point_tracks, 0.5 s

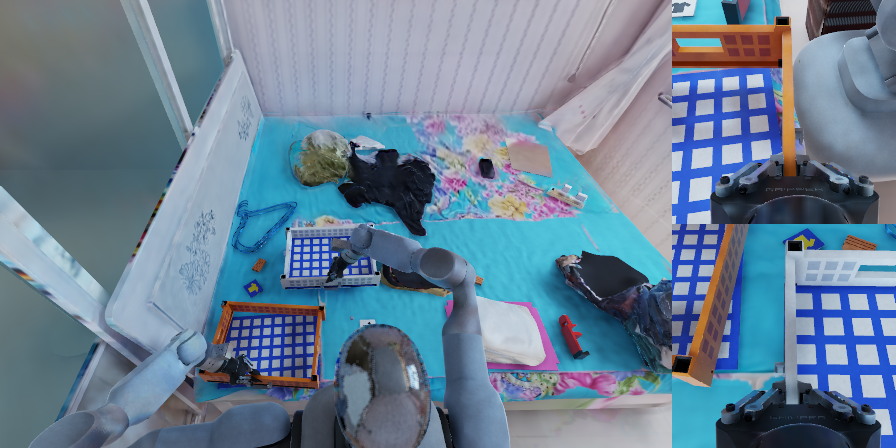R -36 227 1316, -45 60 66, -3 -75 66, 12. L -252 521 1095, 56 58 58, -7 74 -67, 12. Camera 1236, 0 -67 -74
0: (340.6, 264.8, 1.237)
1: (327.1, 283.7, 1.306)
2: (327.0, 276.9, 1.327)
10: (234.2, 367.6, 1.025)
11: (259.8, 384.4, 1.084)
12: (261.9, 374.3, 1.106)

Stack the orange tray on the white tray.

0: (340.4, 271.5, 1.269)
1: (326.9, 288.4, 1.341)
2: (326.9, 284.1, 1.354)
10: (232.8, 367.8, 1.023)
11: (258.9, 382.5, 1.087)
12: (260.2, 376.2, 1.101)
